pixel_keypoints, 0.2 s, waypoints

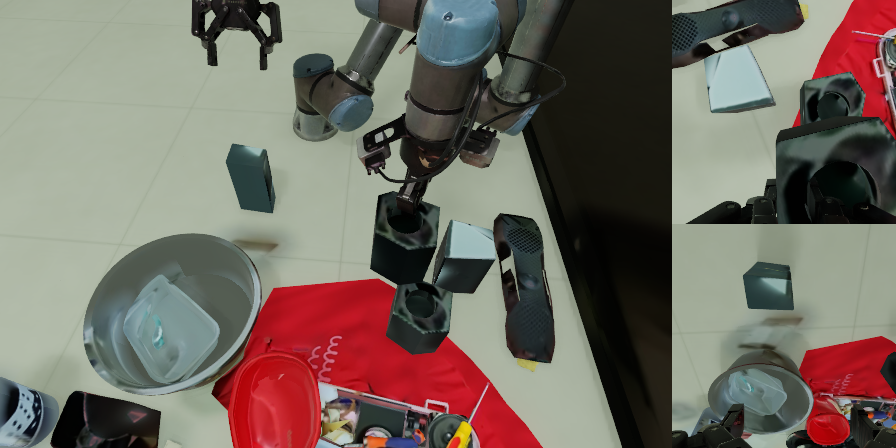R -174 -277 657, -7 91 41, 99 12 -9, 88. L 129 -32 629, 0 59 81, -47 71 -52, 28. Camera 781, 0 -59 -80

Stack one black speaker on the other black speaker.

L597395473579481488584469465
